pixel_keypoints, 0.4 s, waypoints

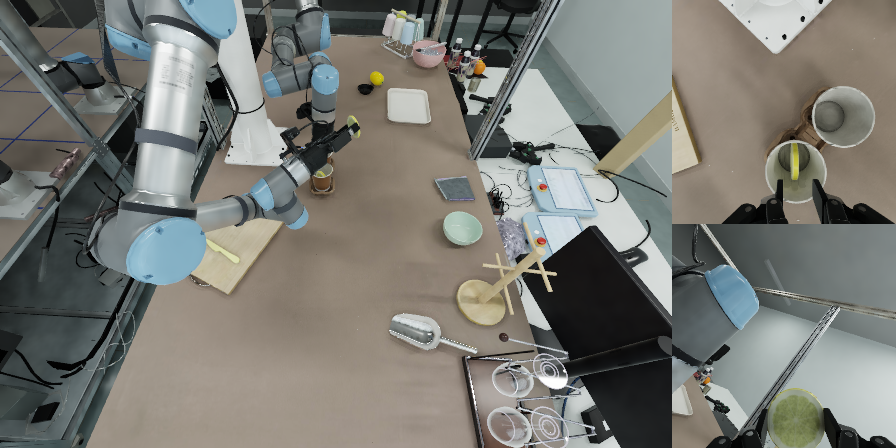R 43 -266 797, 77 -63 12, 34 25 -91, 62. L -55 -243 1067, -8 57 82, 75 -51 42, 35. Camera 914, 1 -57 -82

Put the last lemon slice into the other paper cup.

R495388508525344467532345498 L487362500492397502479408498
